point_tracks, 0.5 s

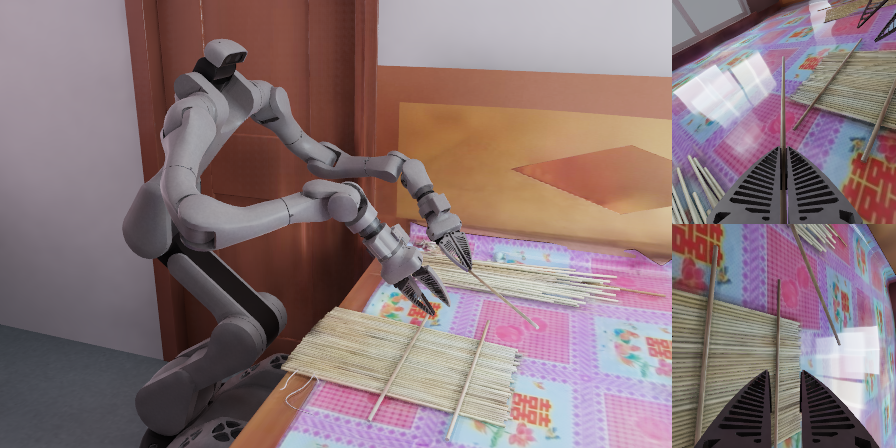R 242 192 1494, 65 73 21, 72 -51 -47, 39. L 370 118 1779, 41 81 -43, -91 38 -15, 5. Base. Camera 847, 0 -94 -34
0: (406.3, 268.9, 1.469)
1: (428.3, 310.7, 1.508)
2: (448.2, 299.5, 1.480)
10: (446.7, 231.3, 1.830)
11: (463.3, 267.7, 1.777)
12: (471.2, 264.1, 1.781)
base: (0.000, 0.000, 0.000)

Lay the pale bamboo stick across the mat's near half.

0: (412.4, 264.4, 1.468)
1: (436.2, 305.6, 1.506)
2: (456.0, 293.1, 1.477)
10: (452.8, 246.7, 1.728)
11: (462.5, 286.0, 1.665)
12: (469.7, 283.3, 1.660)
